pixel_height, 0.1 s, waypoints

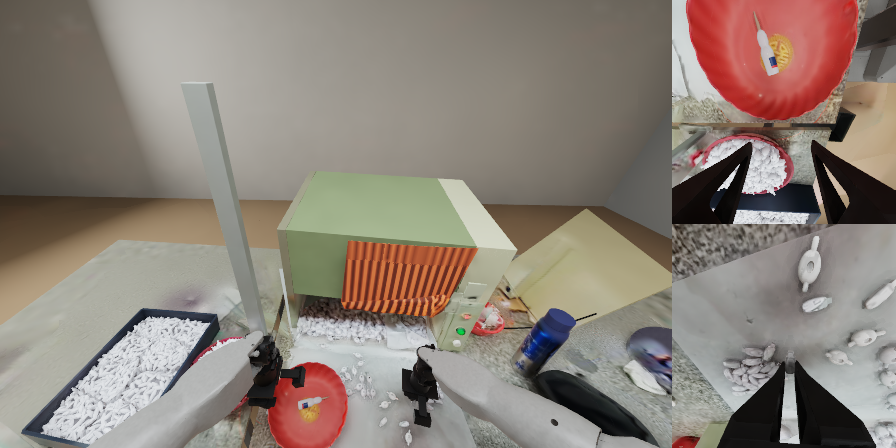R 267 874 357, 0 100 -1, -98 0 22, 11. L -175 760 322, 0 100 0, -2 0 -100, 70. Base. Camera 912, 1 53 85, 100 -2 0

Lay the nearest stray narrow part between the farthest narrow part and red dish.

R414396039499500500492 L270391153500500500501 B500500500
